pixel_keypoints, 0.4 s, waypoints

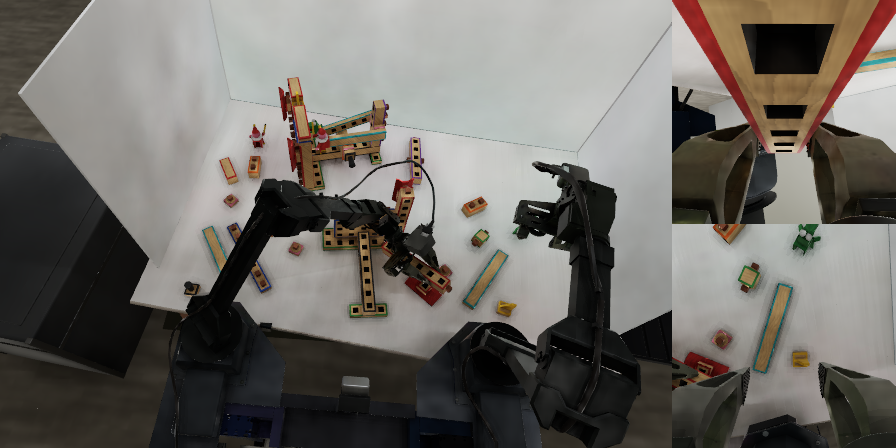R 416 31 828, 8 34 94, 93 32 -19, 55. L 231 125 977, 66 71 24, 67 -71 24, 31. Camera 996, 1 -50 -87

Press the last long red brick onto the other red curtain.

R726493500679513501720532499 L564530502595576500591585508
